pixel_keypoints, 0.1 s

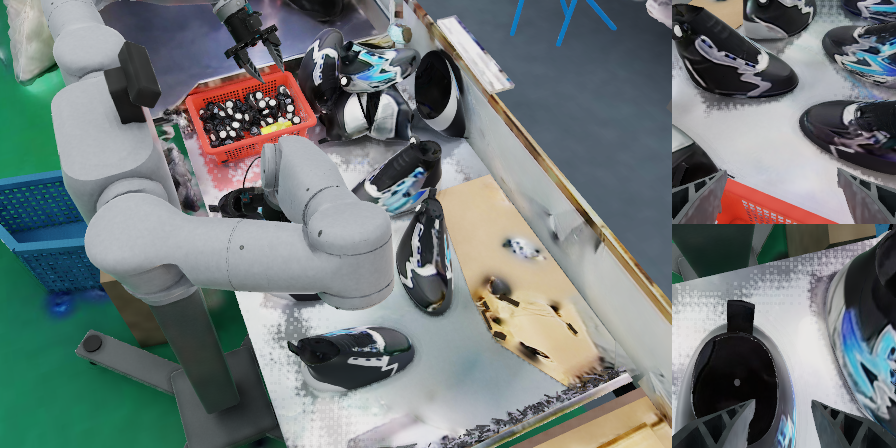R -126 11 1211, -20 41 89, -9 -91 41, 29. L -153 -349 1384, 52 82 23, -71 57 -42, 57. Camera 1146, 0 -59 -81

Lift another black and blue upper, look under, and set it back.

R447471504441524505440496503 L407210500422291499449267501
